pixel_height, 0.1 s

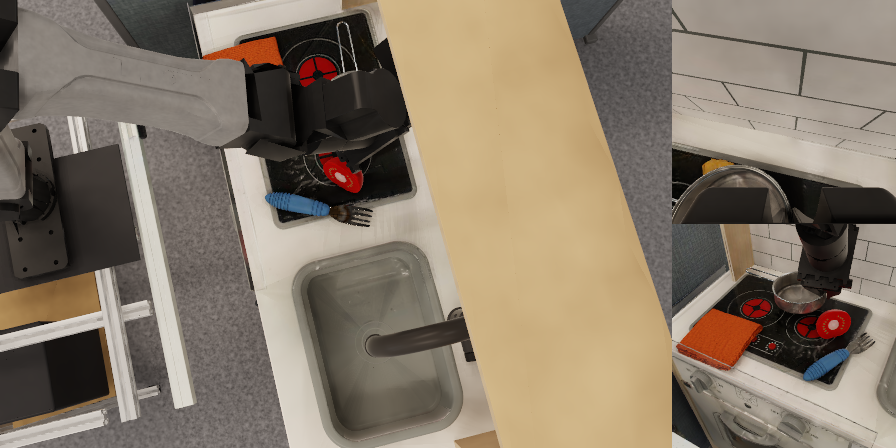R 49 750 238, 59 75 30, 43 2 -90, 6. Camera 793, 0 99 17, 100 0 0

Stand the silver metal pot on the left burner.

R359112059501496497494
